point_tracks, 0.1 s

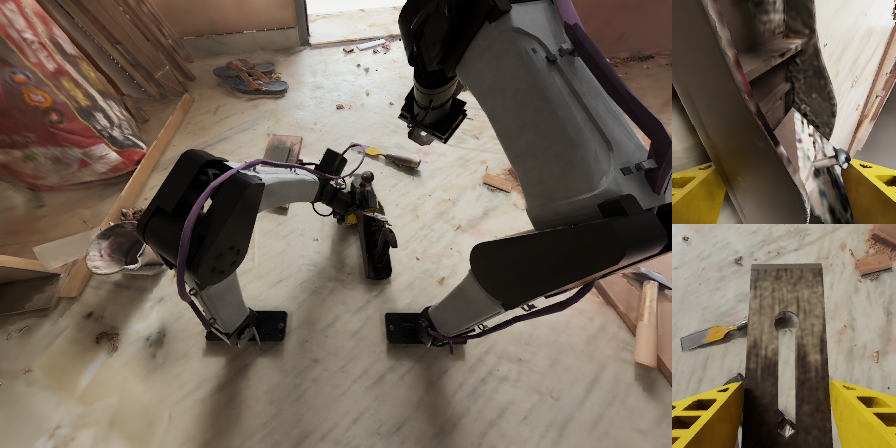R 204 -215 413, 40 -7 91, 74 61 -28, 55. L 88 -30 580, 77 35 53, 64 -38 -67, 73. Camera 570, 0 -39 -92
0: (433.2, 95.9, 0.303)
1: (414.3, 118.3, 0.423)
2: (444.5, 134.3, 0.402)
10: (334.3, 198.0, 0.515)
11: (376.3, 207.7, 0.548)
12: (353.9, 220.4, 0.611)

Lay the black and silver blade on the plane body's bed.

0: (433.2, 95.8, 0.303)
1: (422.1, 122.2, 0.417)
2: (436.3, 129.7, 0.408)
10: (334.8, 195.7, 0.507)
11: (380.3, 204.2, 0.527)
12: (355.8, 218.9, 0.602)
